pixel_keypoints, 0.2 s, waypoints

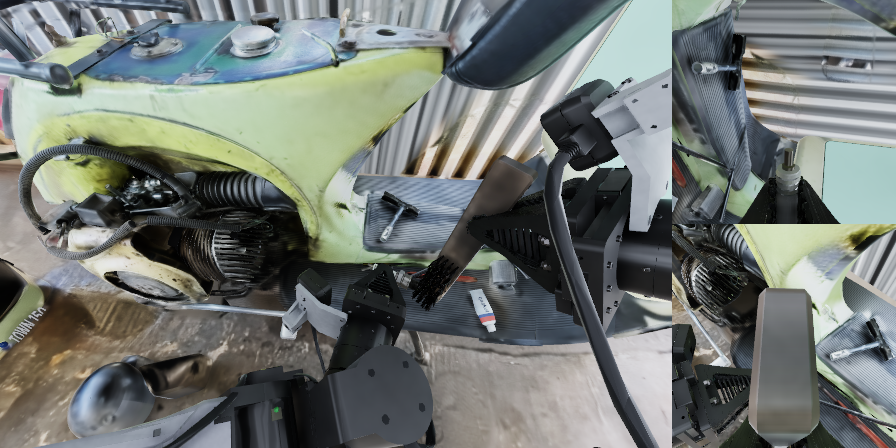R 132 2 239, -55 -13 82, 75 -50 43, 11. L 65 69 370, 33 -61 72, 7 -75 -66, 11. Camera 553, 0 -61 -79

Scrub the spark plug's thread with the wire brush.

R856530549640493551652478526 L526705490552569499550584480
